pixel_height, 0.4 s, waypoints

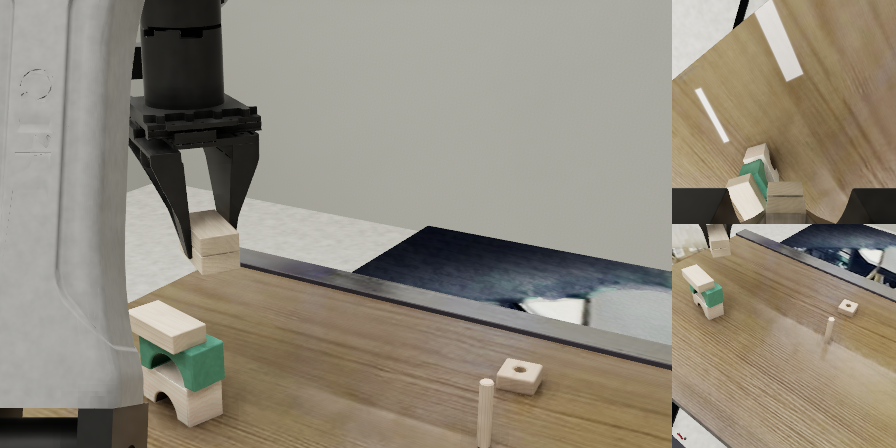R -92 223 627, 0 100 -1, 92 0 40, 24. Camera 337, 0 32 95, 100 0 0

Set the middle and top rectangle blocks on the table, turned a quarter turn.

R246256093501552500489
